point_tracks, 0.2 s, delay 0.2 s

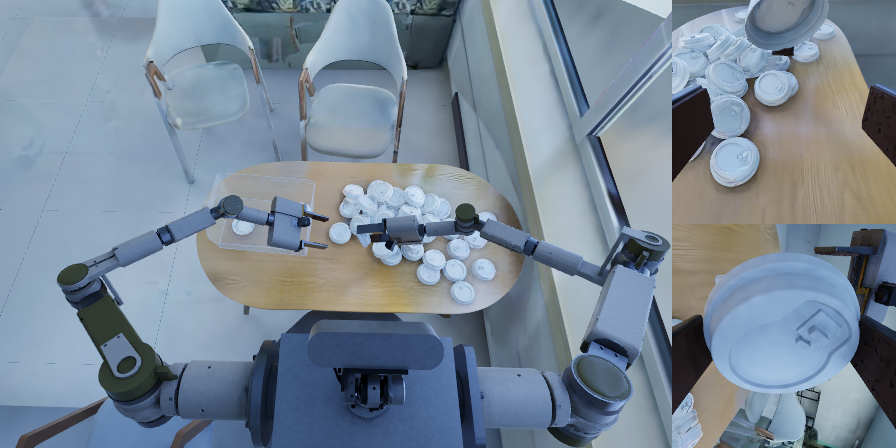R 89 32 1166, -94 8 33, -33 -36 -87, 76. L -39 27 1160, 87 22 44, -3 91 -41, 84. Camera 1268, -1 -43 -90
0: (403.7, 231.4, 1.127)
1: (368.8, 239.3, 1.208)
2: (360.4, 228.7, 1.124)
10: (286.8, 223.9, 1.108)
11: (322.4, 248.6, 1.139)
12: (323.8, 217.4, 1.182)

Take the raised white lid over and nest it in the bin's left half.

0: (403.1, 237.9, 1.136)
1: (363.2, 236.3, 1.173)
2: (363.5, 229.3, 1.122)
10: (292.2, 225.9, 1.116)
11: (329.8, 248.5, 1.132)
12: (330.9, 217.3, 1.176)
